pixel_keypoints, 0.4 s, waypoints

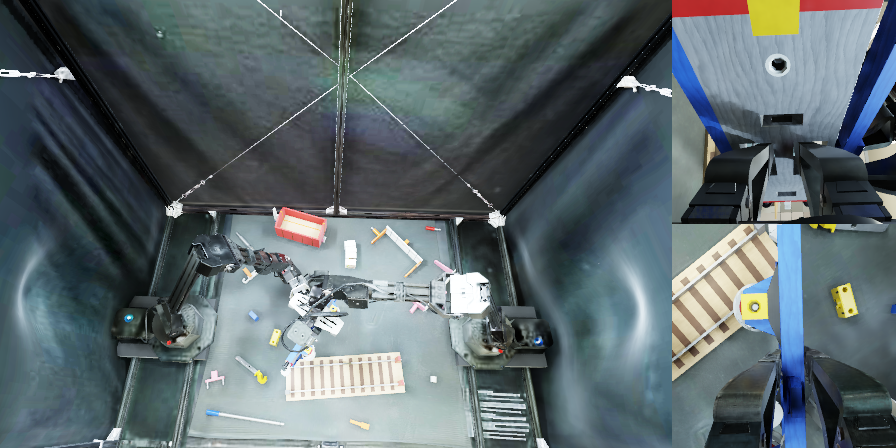R -79 302 1054, -29 70 65, -84 -51 18, 15. L -65 297 1111, 50 77 -38, 0 -45 -89, 15. Camera 1235, 2 -45 -89

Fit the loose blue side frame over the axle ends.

R483625501480668500464652503 L460598500479648506478649494
